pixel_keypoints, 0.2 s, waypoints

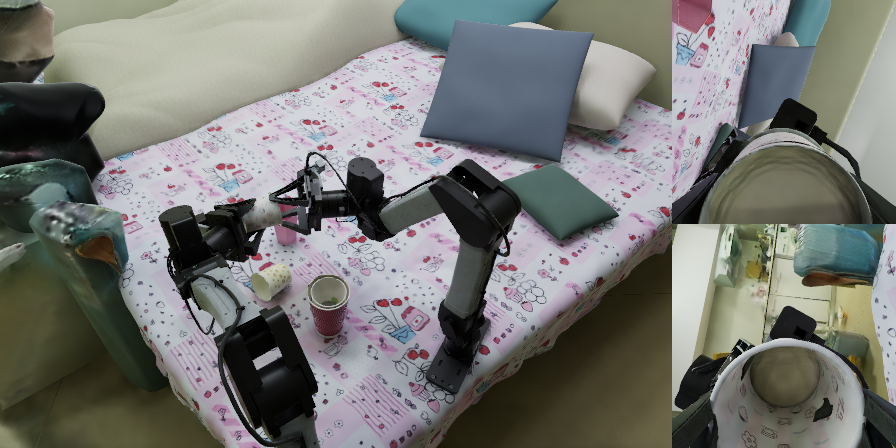R -120 -32 990, -99 7 -12, -6 59 80, 71. L -164 -15 976, 51 -49 71, -22 -87 -44, 59. Camera 901, 0 -70 -71

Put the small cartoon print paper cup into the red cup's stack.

R499470500441457502442495497 L378535500410450491428526509
